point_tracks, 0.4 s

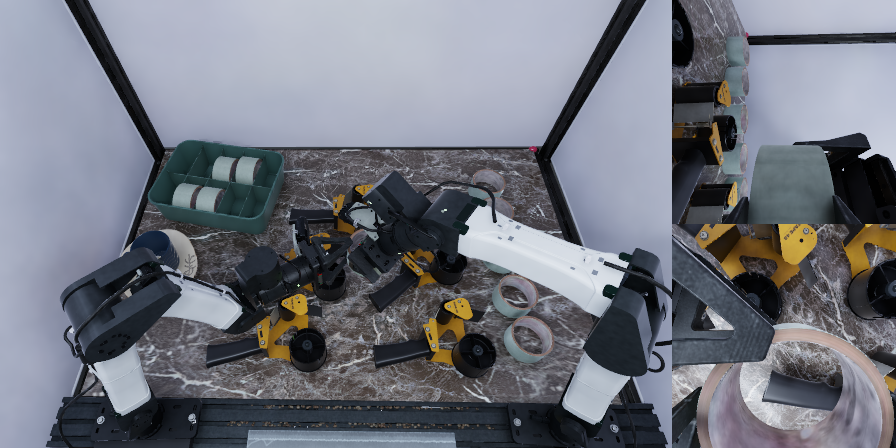R 65 51 784, -37 24 90, 63 -65 43, 94. L 21 51 802, 87 -41 28, -1 -58 -81, 48. Camera 860, -2 -57 -82
0: (400.4, 237.1, 0.677)
1: (351.3, 270.1, 0.760)
2: (385.5, 230.9, 0.809)
10: (292.7, 275.5, 0.769)
11: (346.5, 239.9, 0.774)
12: (346.3, 257.8, 0.829)

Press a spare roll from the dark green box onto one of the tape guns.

0: (402.9, 240.1, 0.679)
1: (351.7, 270.8, 0.762)
2: (386.0, 231.4, 0.811)
10: (292.8, 275.9, 0.769)
11: (346.7, 242.7, 0.781)
12: (346.3, 256.4, 0.824)
